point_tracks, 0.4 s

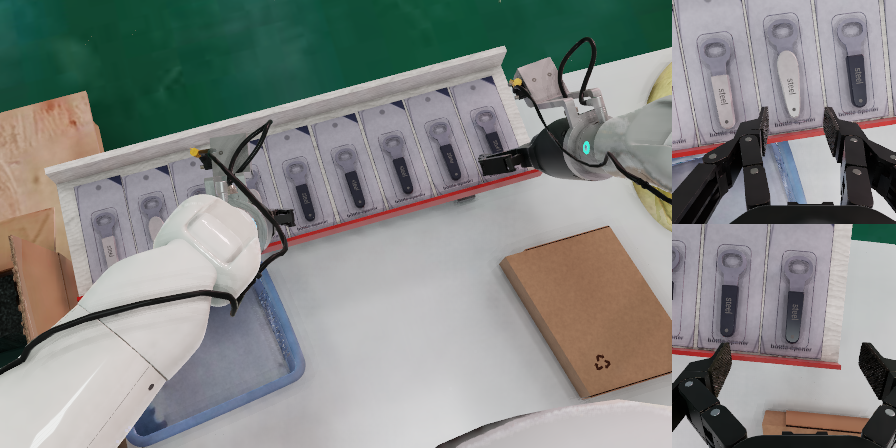R 250 -105 1103, -16 -9 98, 93 -35 12, 97. L -111 -7 1076, -1 -7 100, 99 -15 0, 44. Camera 1201, 0 -28 -96
0: (551.0, 148.5, 0.985)
1: (476.6, 163.3, 1.096)
2: (551.9, 135.4, 1.110)
10: (245.3, 225.3, 0.956)
11: (278.0, 215.5, 1.076)
12: (231.4, 222.5, 1.076)

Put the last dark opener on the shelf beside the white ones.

0: (551.1, 148.6, 0.985)
1: (476.7, 163.2, 1.096)
2: (552.2, 135.3, 1.109)
10: (204.0, 242.7, 0.934)
11: (263.8, 231.4, 1.052)
12: (177.1, 240.2, 1.055)
